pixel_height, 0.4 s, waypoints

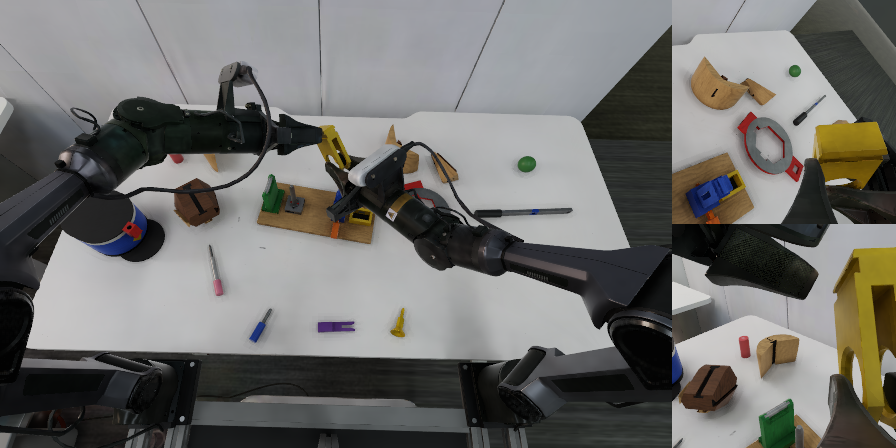R 12 484 354, -68 17 72, 73 3 68, 23. L -43 417 363, 85 40 34, 53 -63 -58, 56. Camera 765, 2 90 44, 100 -2 0

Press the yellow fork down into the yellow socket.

R358165234461526510477 L247141337496479522499
